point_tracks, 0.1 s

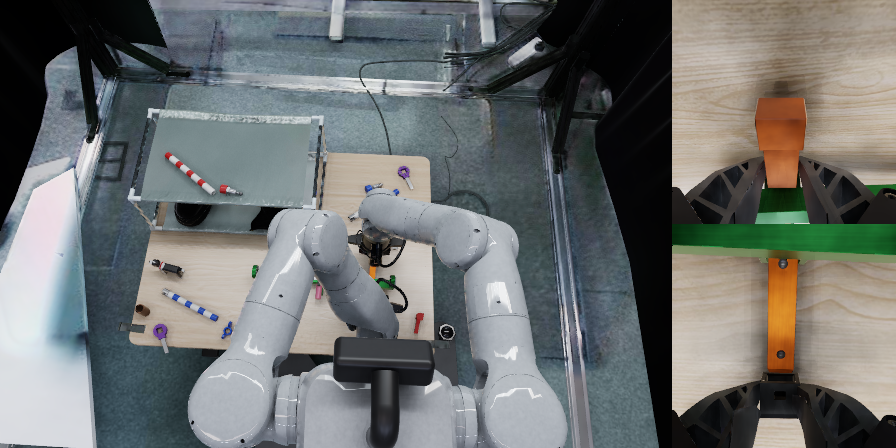R 103 75 1355, 0 41 91, -100 -7 4, 24. L 93 191 1307, 4 -10 99, -100 -8 3, 20. Camera 1304, 0 -38 -92
0: (376.9, 234.2, 1.245)
1: (381.7, 251.9, 1.354)
2: (365.7, 250.7, 1.356)
10: (372.9, 308.7, 1.188)
11: (363.7, 295.7, 1.308)
12: (378.8, 296.9, 1.307)

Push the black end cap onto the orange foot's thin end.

0: (376.9, 234.9, 1.245)
1: (379.3, 252.4, 1.353)
2: (368.1, 251.6, 1.354)
10: (372.9, 308.7, 1.188)
11: (366.1, 295.9, 1.308)
12: (376.3, 296.8, 1.307)
